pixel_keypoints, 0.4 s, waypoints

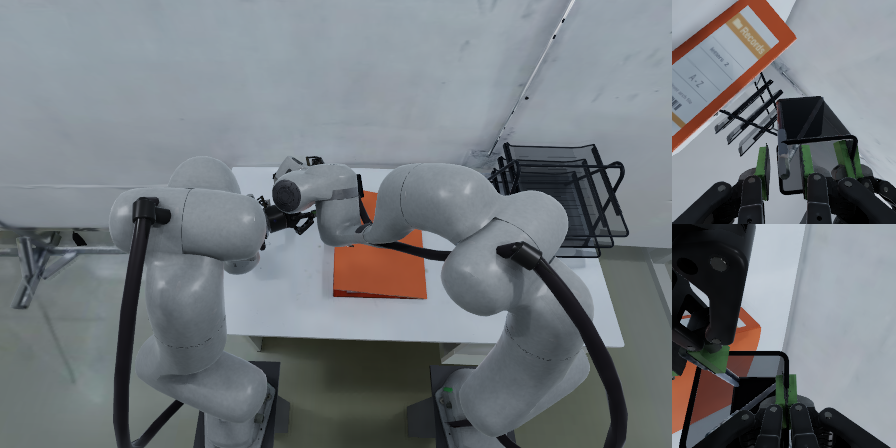R -23 -131 1138, 23 -21 95, -18 -97 -17, 3. L -50 -58 1160, 90 -30 32, -23 -94 -24, 29. Camera 1144, 0 -47 -88

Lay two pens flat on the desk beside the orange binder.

R481439500493436499491428500 L445489501482466503484476497
